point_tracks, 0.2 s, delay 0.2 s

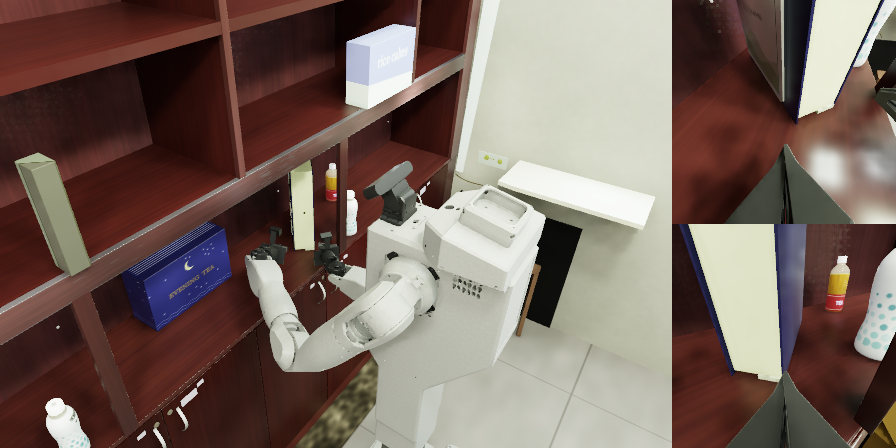R -66 87 2055, -34 -45 82, 94 -18 29, 0. L -218 103 2031, 31 -13 94, 94 19 -28, 0. Base. Camera 1292, 0 -83 -56
0: (329.4, 260.6, 1.956)
1: (317.3, 245.9, 2.052)
2: (322.0, 245.0, 2.058)
10: (268.6, 255.2, 1.917)
11: (283.8, 250.1, 2.028)
12: (279.3, 249.1, 2.033)
base: (0.000, 0.000, 0.000)

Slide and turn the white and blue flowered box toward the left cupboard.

10: (270.8, 253.2, 1.929)
11: (286.7, 249.0, 2.038)
12: (282.3, 247.9, 2.044)
